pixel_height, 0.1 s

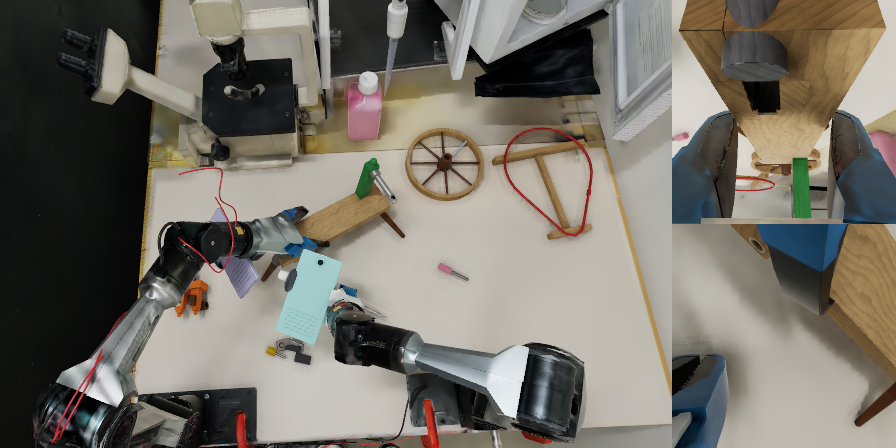R -10 949 164, -17 90 40, 34 -33 88, 7. L -60 879 286, 46 84 29, -52 -1 85, 68. Camera 984, -1 95 32, 100 1 0

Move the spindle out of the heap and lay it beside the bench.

R342300031500503500493 L312230105500500500462
